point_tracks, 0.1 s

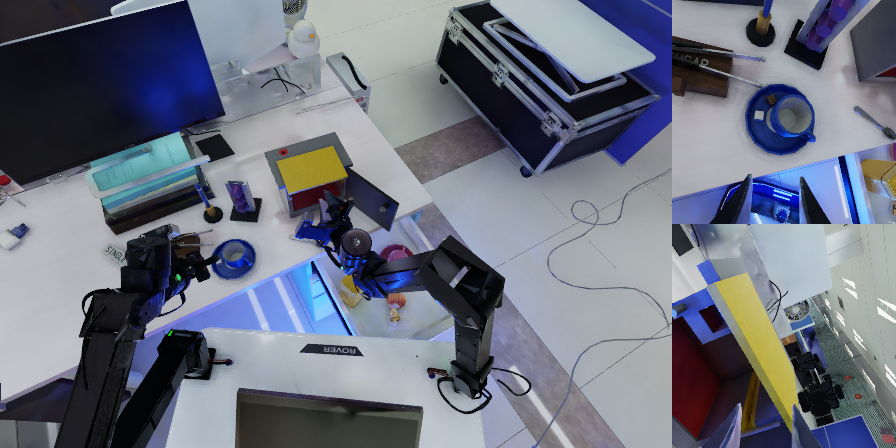R -25 -62 843, -36 -82 45, 39 -57 -72, 28. L -296 87 740, 4 -17 98, 92 -37 -10, 28. Camera 873, 2 -50 -87
0: (344.3, 240.0, 0.789)
1: (322.1, 204.7, 0.861)
2: (329.5, 192.1, 0.826)
10: (167.2, 284.1, 0.622)
11: (206.4, 260.9, 0.737)
12: (186.5, 268.9, 0.742)

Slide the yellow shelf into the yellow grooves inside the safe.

0: (340.4, 234.3, 0.799)
1: (321.8, 199.6, 0.875)
2: (323.6, 187.7, 0.834)
10: (167.2, 284.2, 0.622)
11: (206.5, 260.8, 0.737)
12: (186.3, 269.0, 0.742)
